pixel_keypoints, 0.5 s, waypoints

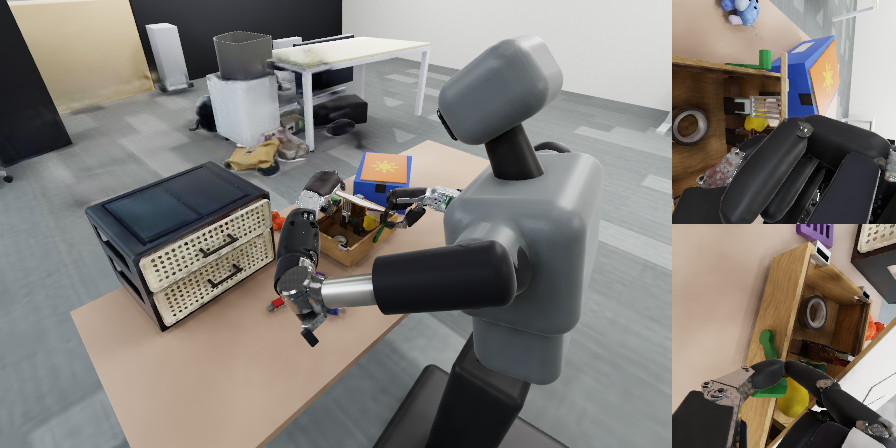R 135 0 987, -67 59 44, -70 -70 -13, 0, tips 24 38 155, 9 46 145, -2 34 79, -16 33 80, -26 24 71. L 12 -76 946, 33 -3 94, 37 -92 -16, 28, tips -23 23 161, -10 60 148, 2 34 81, 17 33 81, 27 23 72. Camera 679, 0 -81 -59

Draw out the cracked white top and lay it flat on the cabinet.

R581460500t500500500i500500500 L488454503509444502501472503t500501500i500500500
